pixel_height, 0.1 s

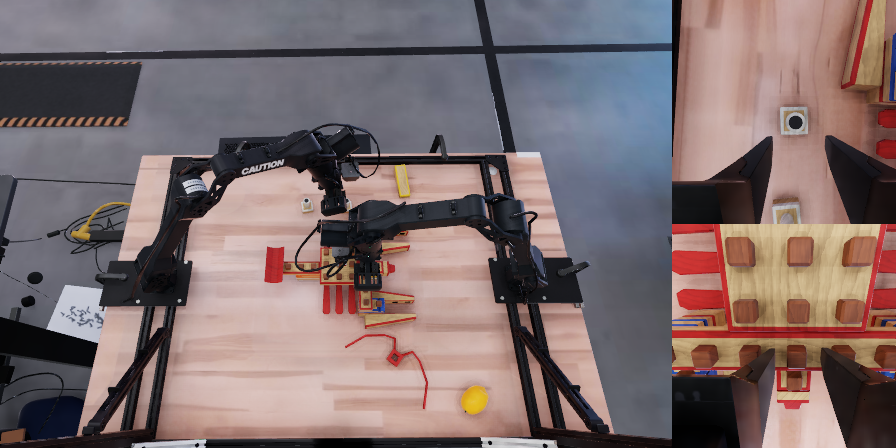R 73 931 325, 1 100 0, 0 0 100, 31. L 12 934 521, 34 94 3, 8 0 -100, 37. Camera 1024, 0 91 42, 100 0 0

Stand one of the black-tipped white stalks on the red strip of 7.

R365261106500500501501 L340194089500500500499
